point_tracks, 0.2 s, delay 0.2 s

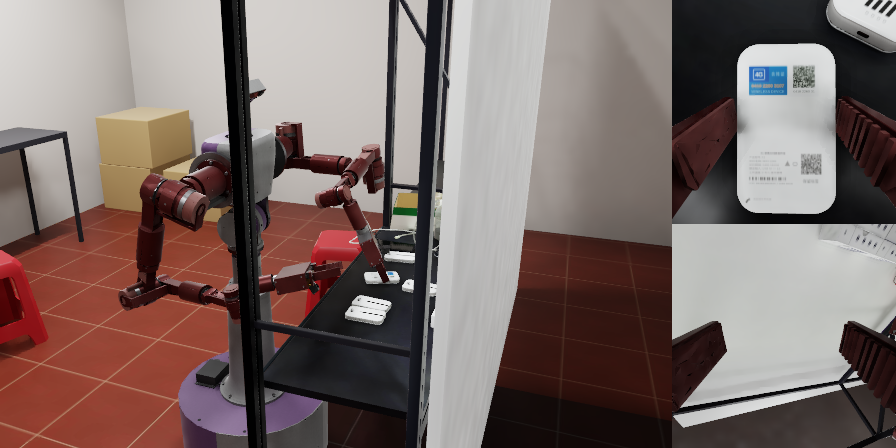R 2 122 1603, 97 -21 -9, 7 -12 99, 76. L 150 157 1878, 42 84 34, 6 35 -93, 62. Camera 816, 0 -94 -34
0: (294.0, 277.9, 1.614)
1: (335.6, 272.6, 1.555)
2: (337.9, 265.5, 1.650)
10: (368.2, 242.0, 1.837)
11: (385.0, 279.1, 1.840)
12: (381.5, 267.9, 1.917)

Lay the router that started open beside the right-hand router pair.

0: (294.0, 277.9, 1.614)
1: (335.6, 272.6, 1.556)
2: (337.9, 265.6, 1.650)
10: (368.2, 233.0, 1.828)
11: (384.3, 267.5, 1.849)
12: (382.6, 262.0, 1.888)
